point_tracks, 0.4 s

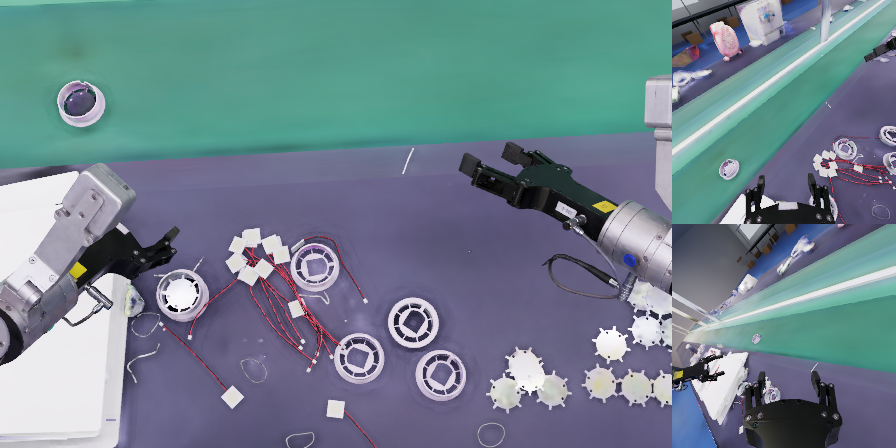R 160 -63 836, -69 -48 54, 69 -21 70, 69. L -201 -9 850, 37 -46 81, 76 65 2, 69. Camera 976, 0 -25 -97
0: (599.2, 218.3, 0.772)
1: (470.2, 168.2, 0.805)
2: (519.6, 154.1, 0.867)
10: (63.5, 274.6, 0.753)
11: (171.6, 243.3, 0.851)
12: (104.4, 186.0, 0.849)

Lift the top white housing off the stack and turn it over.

0: (588.7, 223.4, 0.781)
1: (458.8, 178.4, 0.784)
2: (487.0, 167.1, 0.862)
10: (70.8, 269.3, 0.749)
11: (171.8, 272.9, 0.856)
12: (123.6, 200.5, 0.858)
